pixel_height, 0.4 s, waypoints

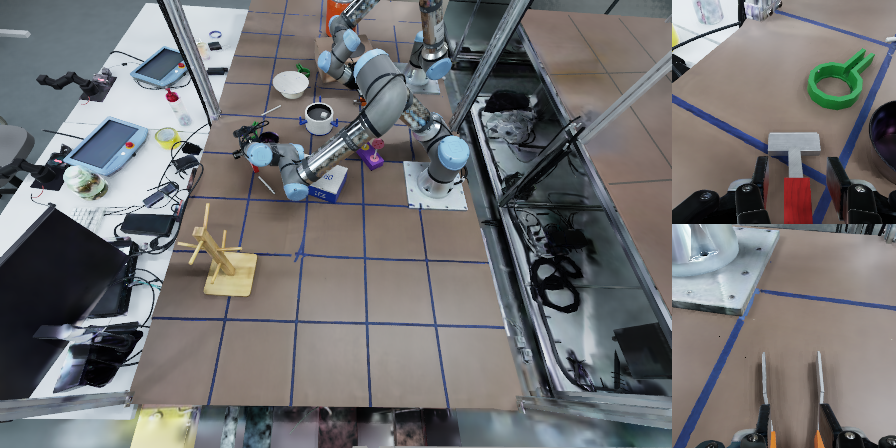R 224 965 1273, 75 64 15, 19 0 -98, 37. L -329 940 855, -38 65 67, 87 0 49, 44. Camera 1014, 5 88 47, 100 -5 0

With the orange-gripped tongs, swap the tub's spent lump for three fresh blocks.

R369097038500500500523 L247149074500500500499
